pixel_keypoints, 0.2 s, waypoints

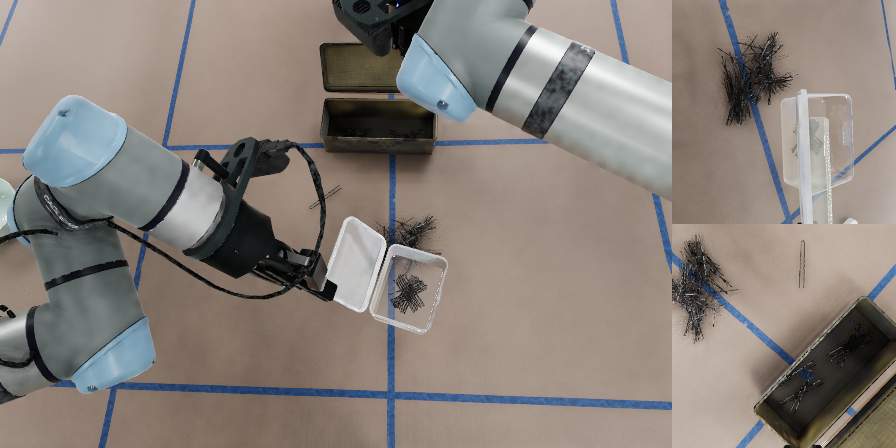R 111 -205 668, 11 39 92, -60 -71 37, 16. L -13 77 575, 67 47 58, 67 -3 -74, 5. Camera 706, -10 -38 -92

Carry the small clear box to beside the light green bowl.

R522270539535366534520345531 L304550485407584506396589497
